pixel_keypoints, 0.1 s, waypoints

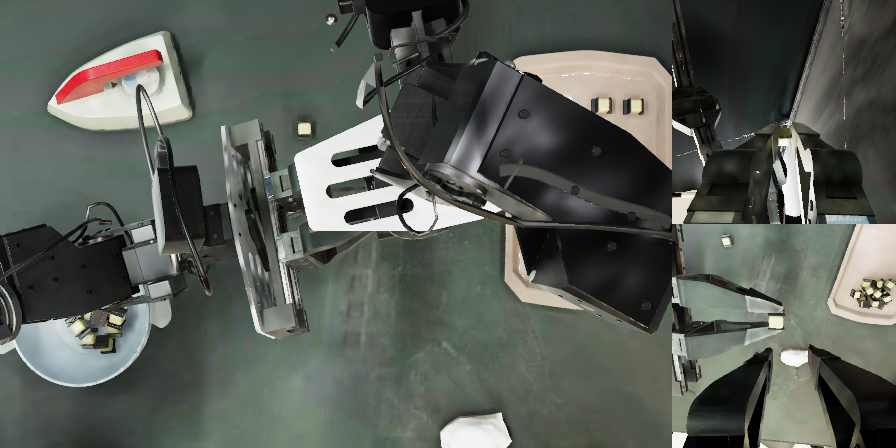R 57 -20 593, 0 7 100, 98 -22 2, 29. L 40 -19 643, 94 -23 -25, -16 -95 28, 17. Camera 861, 0 -7 -100

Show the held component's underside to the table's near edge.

R612415500549465500632437500 L404495507561422497567468511
